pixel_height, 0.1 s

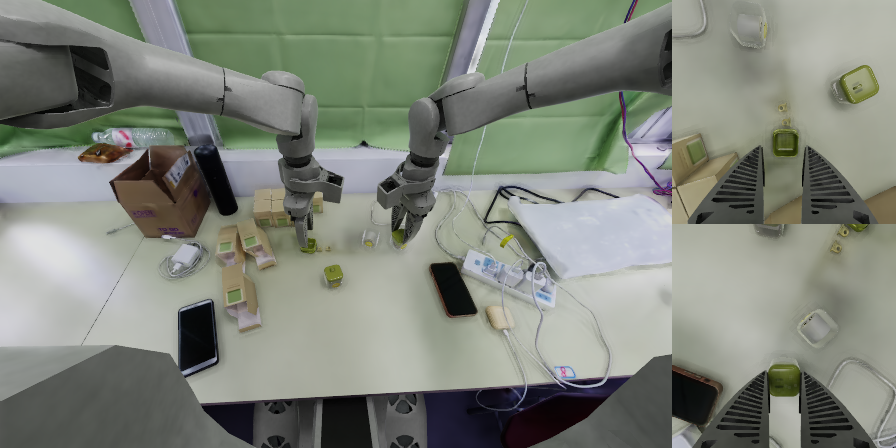R 185 567 481, 0 100 0, -46 0 89, 40. L -74 563 472, 0 100 0, -16 0 -99, 53. Base. Head 0 48. Camera 619, 1 74 67, 100 -1 0

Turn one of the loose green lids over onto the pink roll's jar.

R401234050500500500495 L307241032499500500501 B500500500 E500499
